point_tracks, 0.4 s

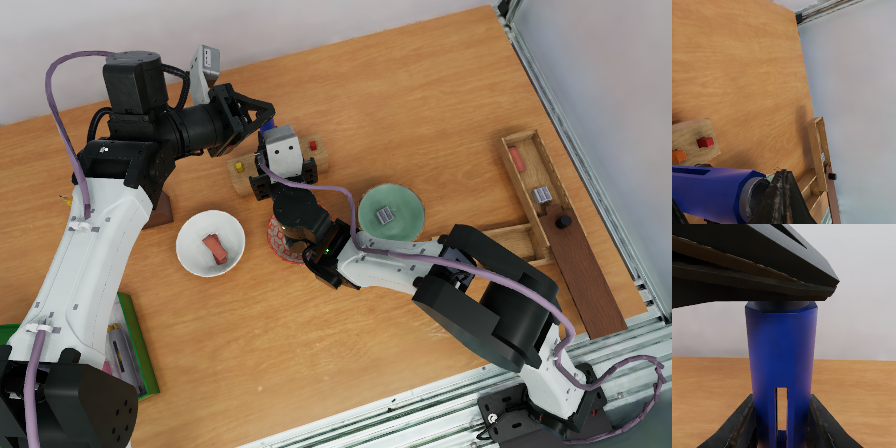R -106 -140 689, -33 -89 32, 94 -31 12, 24. L -101 -165 626, 74 -36 56, 53 -20 -82, 0. Camera 759, 0 -31 -95
0: (292.4, 201.7, 0.651)
1: (256.6, 140.4, 0.687)
2: (283.0, 132.5, 0.692)
10: (189.6, 130.4, 0.558)
11: (269.3, 107.6, 0.618)
12: (263.9, 113.3, 0.634)

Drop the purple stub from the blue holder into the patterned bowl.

0: (293.2, 203.5, 0.659)
1: (261.0, 141.7, 0.695)
2: (280.5, 135.8, 0.699)
10: (191.5, 135.5, 0.572)
11: (268.8, 113.7, 0.634)
12: (263.4, 119.4, 0.650)
